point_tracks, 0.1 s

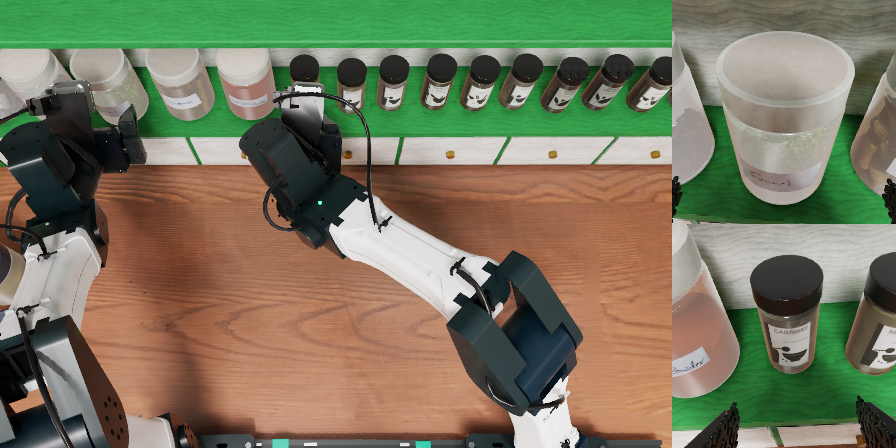R -47 -150 820, 0 -68 74, 100 -1 -1, 57. L -339 -157 804, -5 -76 65, 100 -5 1, 95. Camera 906, 0 -36 -93
0: (300.2, 170.9, 0.731)
1: (277.8, 121.3, 0.820)
2: (330.4, 120.4, 0.819)
10: (77.5, 172.8, 0.726)
11: (139.0, 112.2, 0.804)
12: (58.8, 116.4, 0.803)

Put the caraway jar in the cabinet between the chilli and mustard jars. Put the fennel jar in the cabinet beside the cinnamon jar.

done
